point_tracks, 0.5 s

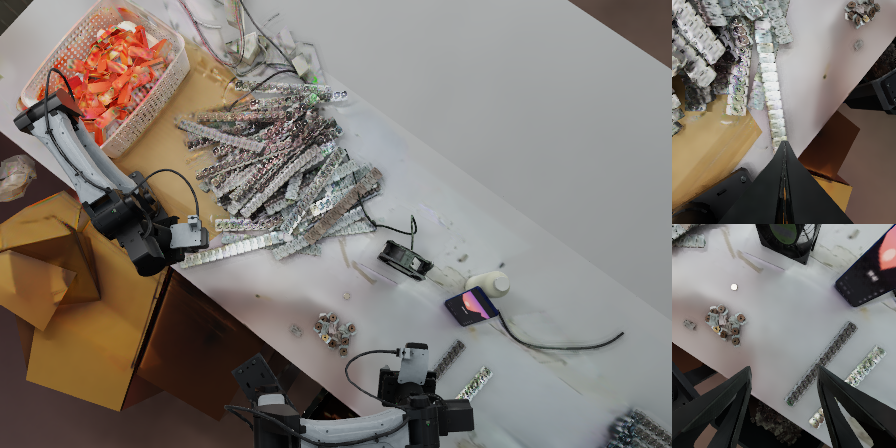R 142 315 1136, -2 -23 97, 100 7 3, 68. L -330 58 1222, 47 25 85, 11 93 -34, 0. Camera 1323, 0 -16 -99
0: (411.3, 402.7, 1.019)
1: (382.2, 370.1, 1.135)
2: (423.1, 372.5, 1.137)
10: (153.0, 237.1, 1.121)
11: (192.6, 253.4, 1.219)
12: (192.5, 245.2, 1.226)

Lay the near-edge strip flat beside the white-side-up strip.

0: (411.3, 402.7, 1.019)
1: (382.1, 370.1, 1.135)
2: (423.2, 372.5, 1.137)
10: (160.3, 239.7, 1.137)
11: (201.7, 264.1, 1.225)
12: (199.6, 237.4, 1.249)
